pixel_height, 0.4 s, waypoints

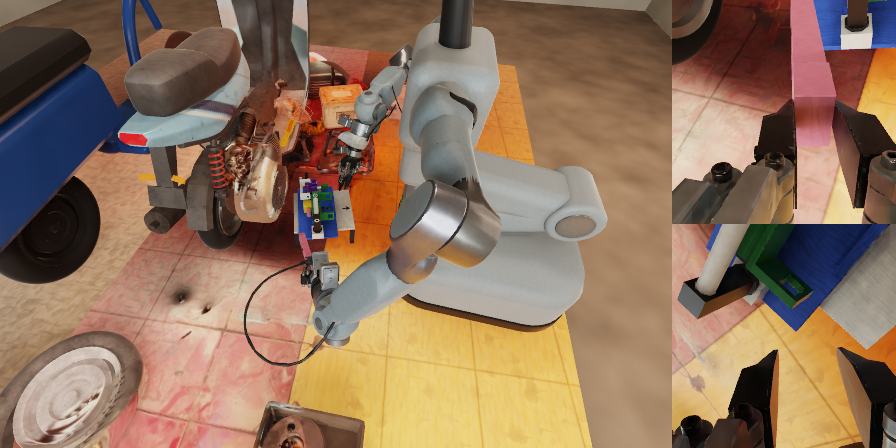R 26 858 905, -27 89 -36, 64 45 63, 31. L -76 827 552, -27 52 81, 96 16 21, 18. Camera 1126, 0 76 65, 100 0 0

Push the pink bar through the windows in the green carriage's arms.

R343187268500500500501 L331254181530515489482
